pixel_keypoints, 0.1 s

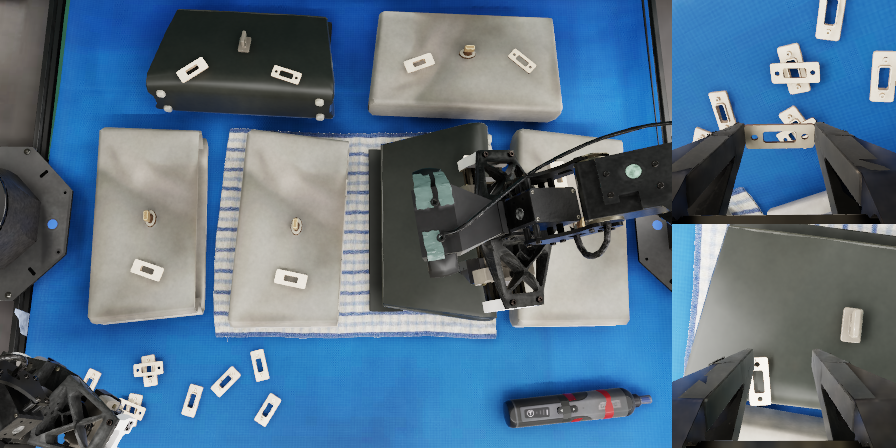R 133 25 637, -33 24 92, -13 -97 21, 30. L -264 207 658, 15 37 92, -88 -36 30, 36. Camera 778, -1 -21 -98

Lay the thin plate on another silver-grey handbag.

R701473496609552473603476475 L212664490282708476311724466
